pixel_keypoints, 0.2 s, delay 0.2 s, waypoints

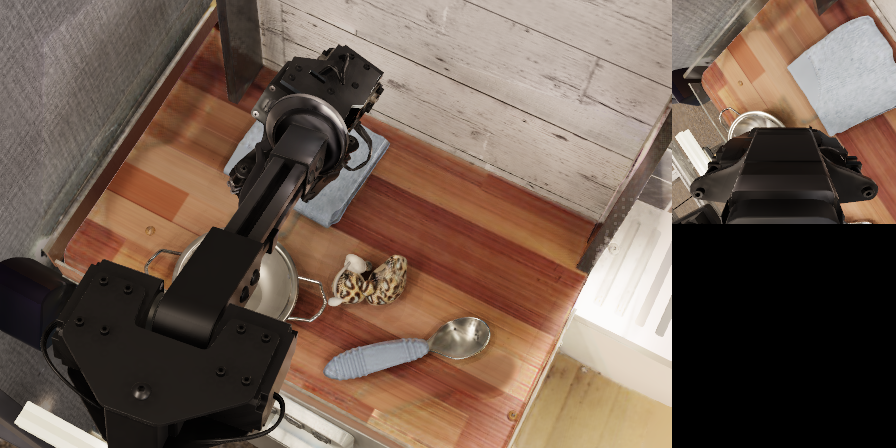R -45 -28 850, -34 41 85, 85 -25 46, 40. Camera 864, 0 -37 -93

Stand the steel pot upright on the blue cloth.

R500335515416481508477449508
